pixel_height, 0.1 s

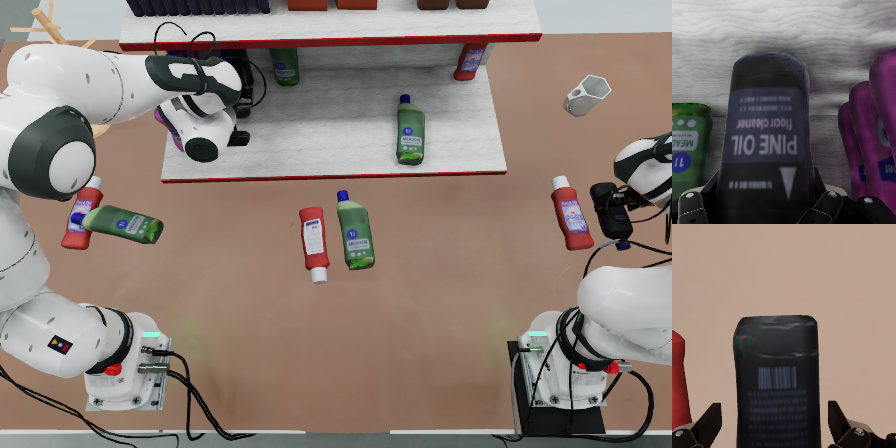R 752 1012 438, -1 100 5, 100 1 3, 89. L -297 908 767, -3 48 88, -100 -1 -3, 71. Camera 1044, 0 93 36, 100 0 0

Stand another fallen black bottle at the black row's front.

R608209017499500501500 L233089124499501500461
